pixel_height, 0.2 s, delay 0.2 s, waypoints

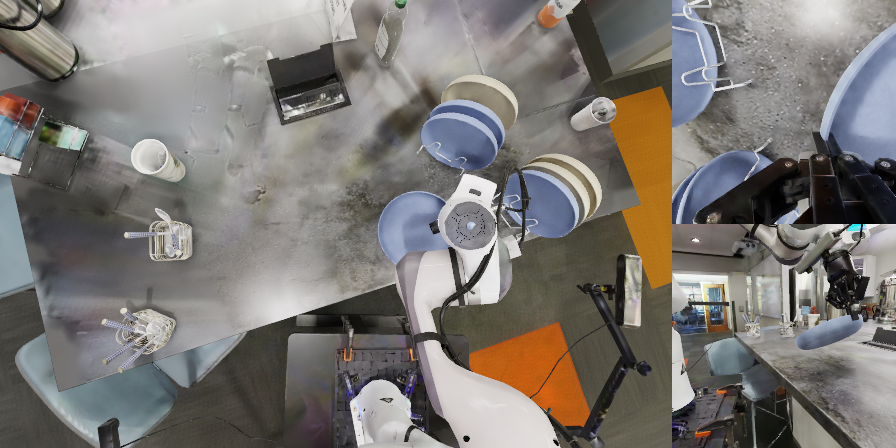R 343 788 92, 35 93 14, -86 38 -35, 5. Camera 988, 6 99 9, 100 -6 0

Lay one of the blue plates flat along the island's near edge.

R431225153487500531495
